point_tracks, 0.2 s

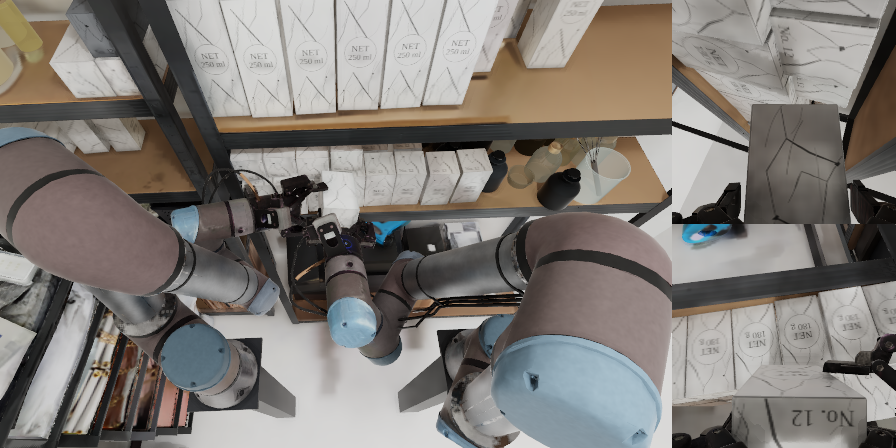R 3 -25 834, -8 -63 77, -99 -5 -14, 78. L -25 -48 846, 90 -18 40, 13 -76 -64, 87. Camera 876, -2 -50 -86
0: (342.3, 249.4, 0.741)
1: (358.9, 214.0, 0.840)
2: (315.8, 211.6, 0.827)
10: (274.1, 211.5, 0.798)
11: (327.7, 183.3, 0.811)
12: (322.4, 220.8, 0.880)

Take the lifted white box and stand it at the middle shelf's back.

0: (342.4, 249.4, 0.741)
1: (355.0, 213.8, 0.839)
2: (319.8, 211.8, 0.828)
10: (280.5, 210.8, 0.804)
11: (332.8, 187.9, 0.826)
12: (328.5, 215.7, 0.877)
